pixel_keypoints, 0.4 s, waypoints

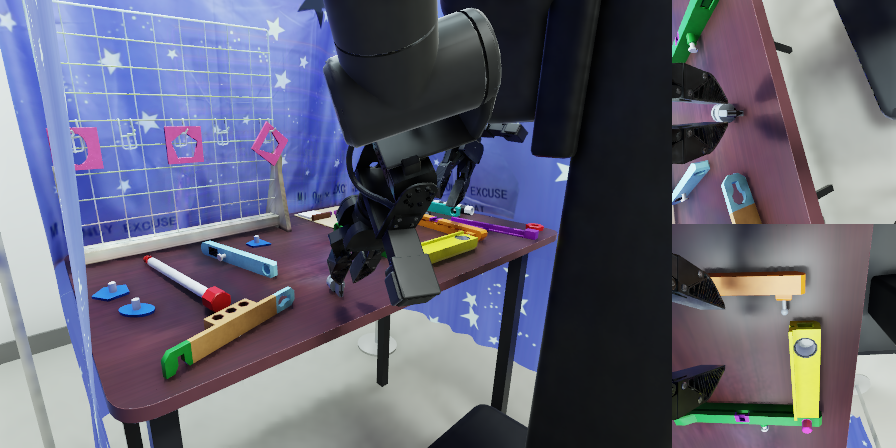R 253 -59 900, -38 92 -4, -71 -32 -63, 57. L 17 75 577, -21 58 79, -95 7 -30, 20. Camera 281, -1 -96 -27

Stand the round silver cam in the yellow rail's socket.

R625394500616472503596453498 L525529562495591554515587550
